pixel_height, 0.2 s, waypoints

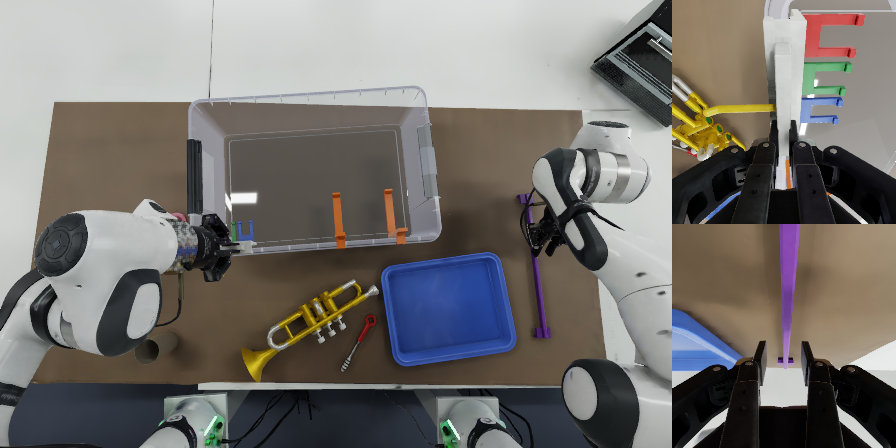R 557 831 37, 2 71 -71, 100 1 4, 34. L -214 676 37, 24 97 4, -8 -2 100, 11. Camera 891, 1 99 13, 100 -1 0

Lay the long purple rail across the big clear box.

R543251060500500500501 L236249206500501499489
